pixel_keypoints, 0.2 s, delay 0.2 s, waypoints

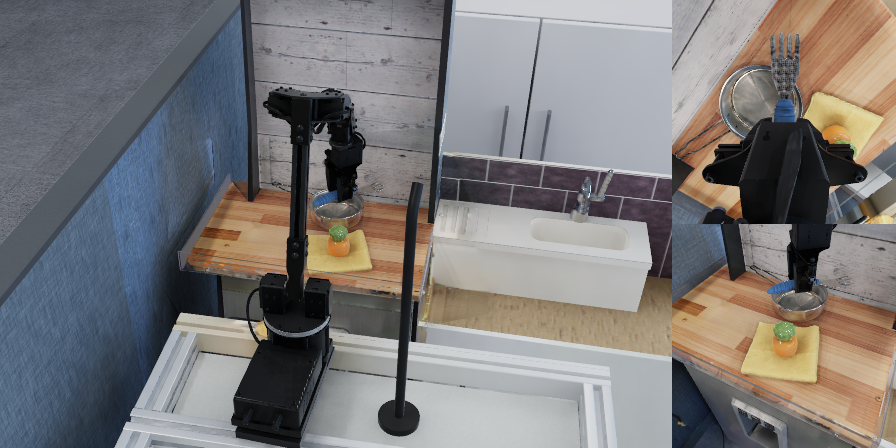R 6 -62 1478, -1 81 59, 48 52 -70, 23. Camera 895, 0 -81 -58

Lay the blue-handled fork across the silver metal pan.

R493352510491437504496446515
